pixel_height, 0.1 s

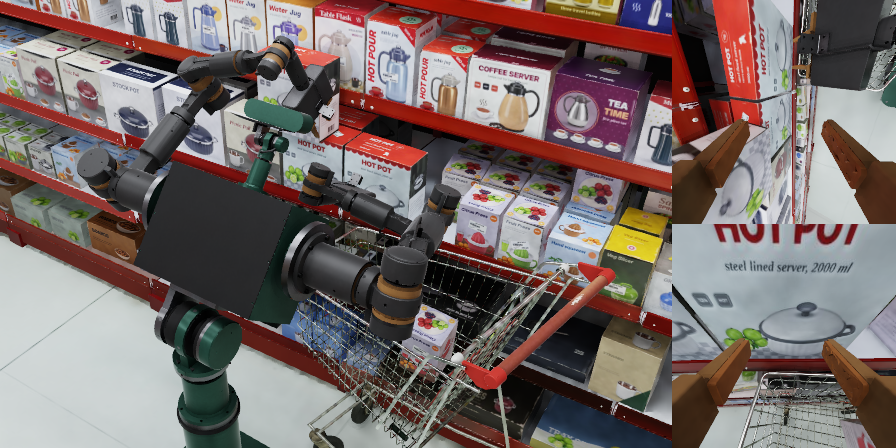R 75 1092 1750, 51 41 76, 83 0 -56, 50. L -37 881 1742, 30 89 33, -49 44 -75, 51. Base. Head 0 30. Camera 1237, 0 56 83, 100 0 0

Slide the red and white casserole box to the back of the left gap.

R365192143501500500516 L322125356500500500499
